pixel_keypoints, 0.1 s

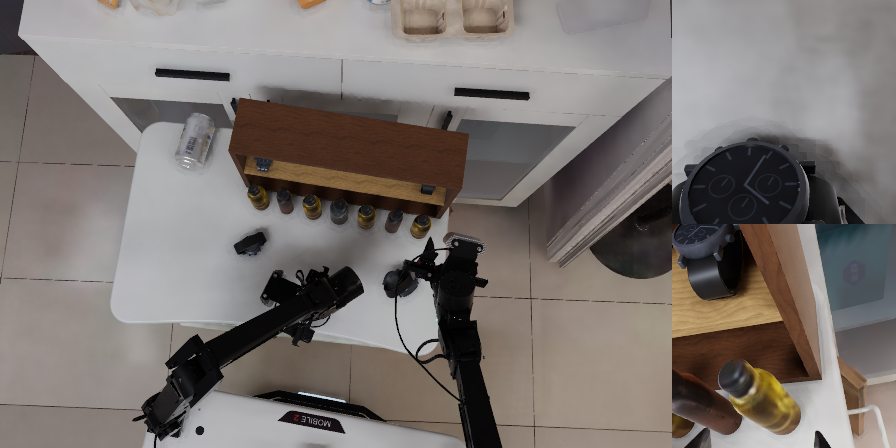R 208 42 1266, -1 -70 71, 94 24 25, 44. L -63 178 1366, -17 15 97, 41 -89 20, 70. Camera 1394, 0 -22 -98

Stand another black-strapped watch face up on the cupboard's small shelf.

R613602499590527500616538500 L478622494476608491466640497
